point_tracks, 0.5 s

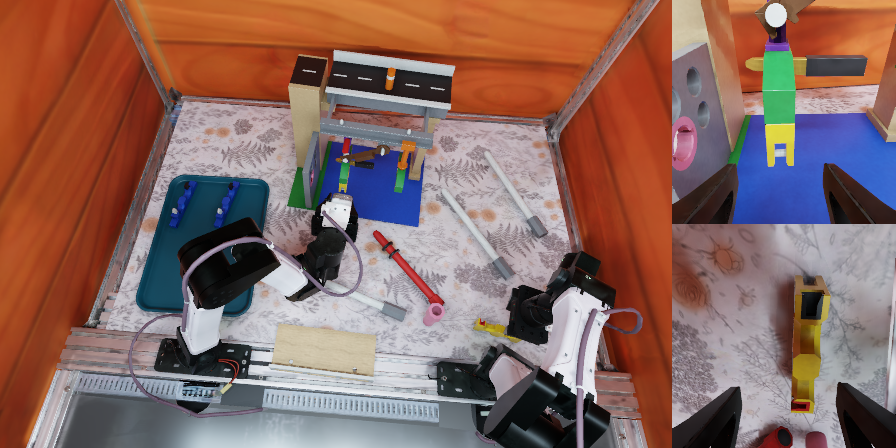R 376 209 878, -13 39 91, -30 86 -41, 53. L 12 -56 950, 18 -82 54, 98 18 -6, 48. Camera 940, 2 -47 -88
0: (543.6, 310.2, 0.768)
1: (512.3, 305.2, 0.893)
2: (508.1, 337.5, 0.863)
10: (331.2, 243.7, 0.886)
11: (355.2, 202.5, 0.948)
12: (326.7, 197.4, 0.952)

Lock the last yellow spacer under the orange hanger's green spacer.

0: (543.0, 312.3, 0.769)
1: (512.1, 309.5, 0.893)
2: (507.9, 342.0, 0.860)
10: (331.7, 245.1, 0.890)
11: (354.7, 204.6, 0.956)
12: (326.0, 199.7, 0.959)
